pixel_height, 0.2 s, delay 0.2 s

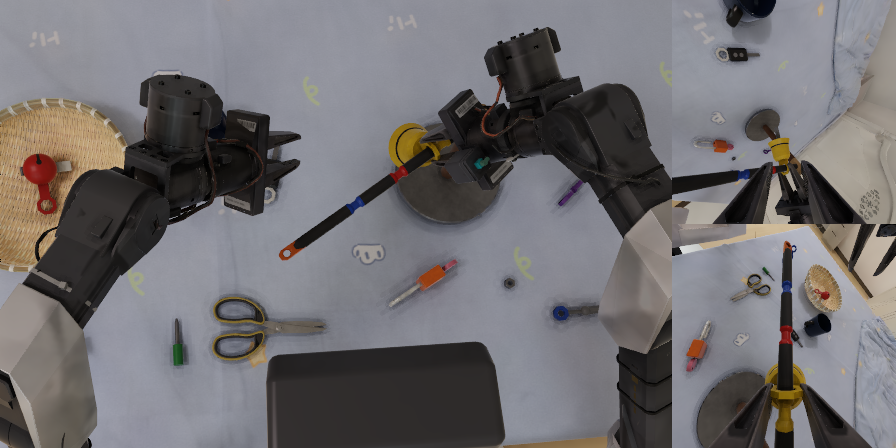R 125 767 282, -55 82 16, -54 -50 68, 28. L -53 707 257, 64 65 42, 9 -60 79, 27. Camera 1002, 0 97 23, 100 0 0

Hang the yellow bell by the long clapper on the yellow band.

R440143231499504500472 L290151295500500500501
